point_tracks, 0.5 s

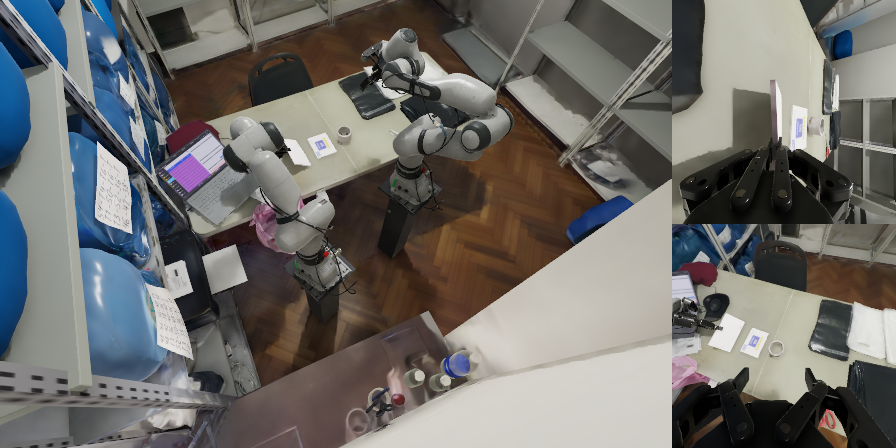R 151 -645 1566, -33 14 93, 71 -61 35, 89. L -256 -395 1805, 63 -18 75, 50 -64 -57, 9. Camera 1440, 0 -49 -87
0: (380.1, 71.0, 1.454)
1: (360.4, 91.2, 1.547)
2: (376.2, 80.2, 1.585)
10: (271.0, 150.9, 1.715)
11: (289.5, 148.6, 1.797)
12: (287.2, 152.7, 1.814)

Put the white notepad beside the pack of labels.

10: (271.3, 151.8, 1.728)
11: (290.3, 148.9, 1.809)
12: (284.7, 157.2, 1.840)
